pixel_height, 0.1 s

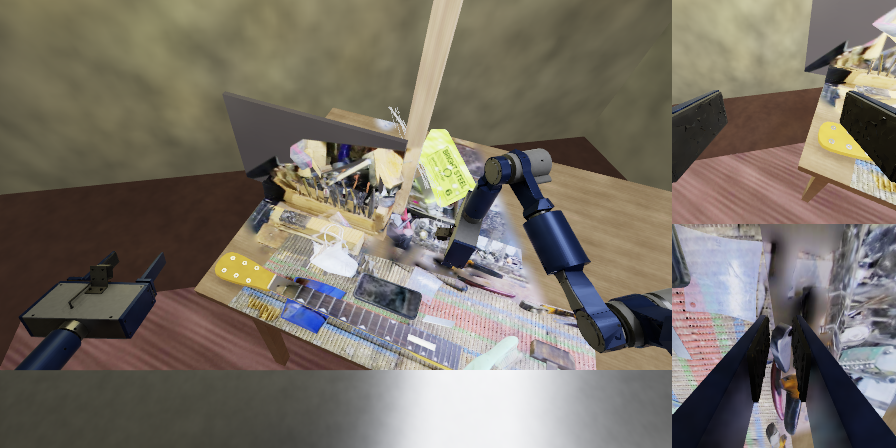R 289 694 420, 1 100 1, 42 -1 91, 16. L -394 551 327, 0 38 92, 100 2 -1, 86. Base. Camera 761, 0 79 61, 100 0 0

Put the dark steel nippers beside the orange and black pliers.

R452260069501500501484 L136261210 B500500500
